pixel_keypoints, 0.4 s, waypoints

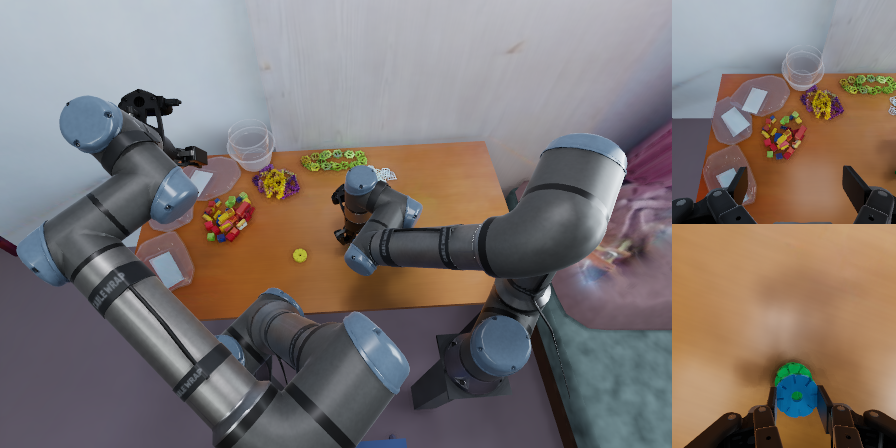R 62 52 1169, 1 51 86, 92 -35 19, 40. L -336 -126 822, -2 3 100, 100 -6 2, 87. Camera 1079, -2 -51 -86

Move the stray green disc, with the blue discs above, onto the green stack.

R521496500512531501527522499 L319394500371410500317414500
